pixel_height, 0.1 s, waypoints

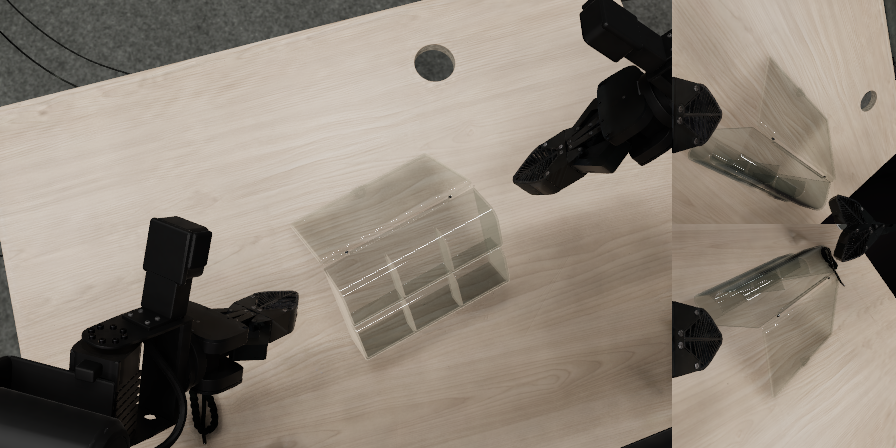R 202 852 289, -62 75 -25, 9 38 92, 0. L -49 849 151, 54 74 40, 83 -38 -41, 0. Camera 956, 0 96 27, 100 0 0

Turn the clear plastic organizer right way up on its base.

R516208074477515497500 L313320075485487483500
